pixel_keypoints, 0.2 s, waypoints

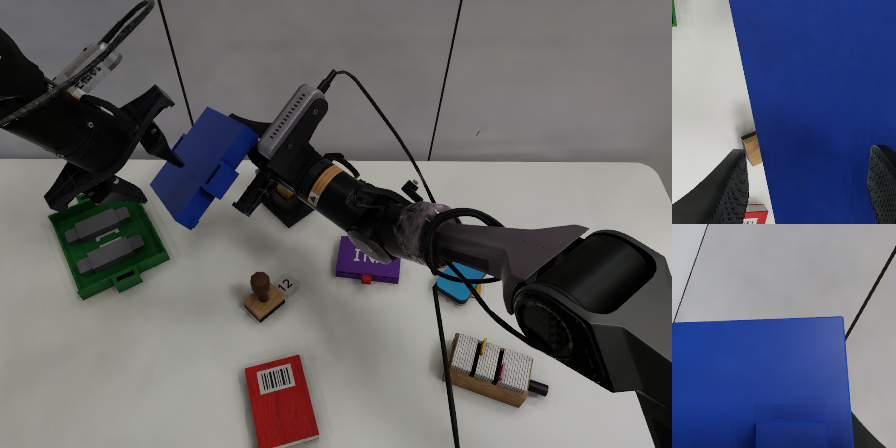R -122 -122 673, -78 -56 27, 59 -81 2, 3. L -208 -56 619, 35 28 89, 72 -69 -7, 51. Camera 688, 0 -59 -80

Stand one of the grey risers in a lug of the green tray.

R472426486396364502405348505 L222357550320397548270453545
